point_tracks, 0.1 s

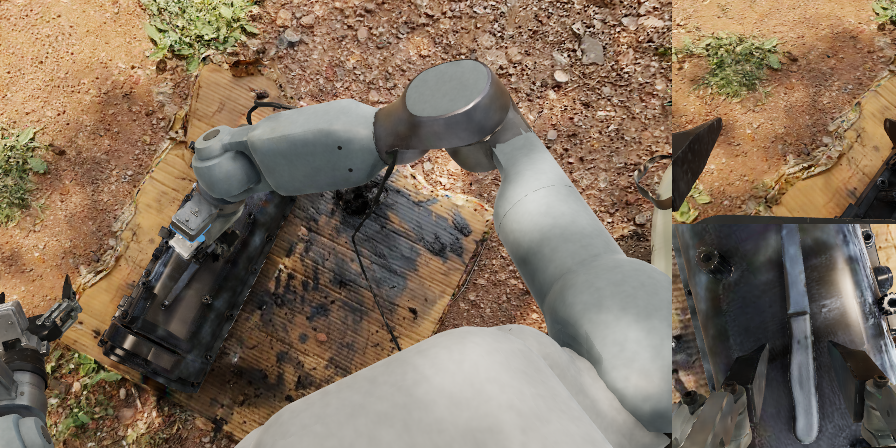R -225 48 1248, -26 44 86, -78 -62 8, 40. L -462 92 1108, -19 -66 72, 96 -27 1, 101. Camera 1341, 0 -18 -98
0: (213.9, 221.0, 1.145)
1: (219.4, 262.5, 1.246)
2: (192.6, 240.8, 1.251)
10: (26.5, 345.2, 1.021)
11: (74.0, 273.3, 1.108)
12: (-2.3, 294.6, 1.107)

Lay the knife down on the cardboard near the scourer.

0: (214.1, 221.0, 1.150)
1: (219.8, 262.5, 1.251)
2: (192.4, 240.4, 1.255)
10: (26.4, 345.2, 1.021)
11: (74.0, 273.4, 1.108)
12: (-2.3, 294.5, 1.108)
